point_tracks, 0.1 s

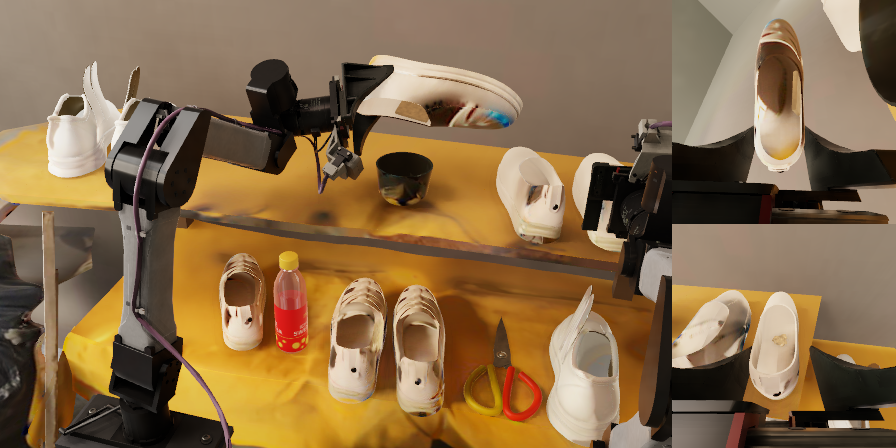R 421 -31 1024, 15 -47 87, 99 7 -13, 86. L 83 -217 1105, 99 -11 -13, 16 40 90, 67. Camera 827, 0 -85 -52
0: (642.7, 243.2, 0.920)
1: (586.1, 200.5, 1.031)
2: (661.7, 205.5, 1.017)
10: (314.0, 97.1, 1.121)
11: (391.1, 102.1, 1.144)
12: (385.9, 70.2, 1.066)

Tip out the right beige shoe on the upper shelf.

0: (637.7, 251.2, 0.927)
1: (581.9, 209.6, 1.040)
2: (657.2, 216.0, 1.026)
10: (309.0, 102.4, 1.128)
11: (384.2, 95.8, 1.133)
12: (381.1, 82.9, 1.090)
